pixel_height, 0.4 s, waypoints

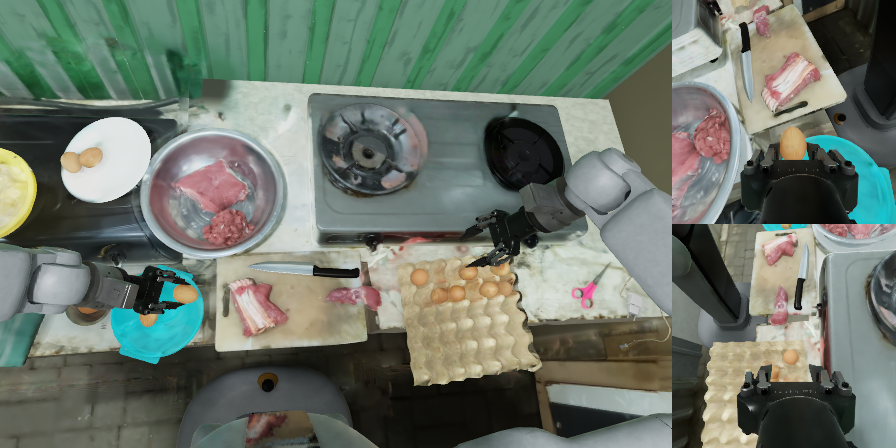R 402 806 242, -36 92 -14, -10 11 99, 56. L -173 961 167, 52 85 10, -21 24 -95, 41. Camera 1137, 15 93 33, 99 -16 0

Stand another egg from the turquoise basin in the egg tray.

R399231346487503525501 L209277244533469479489
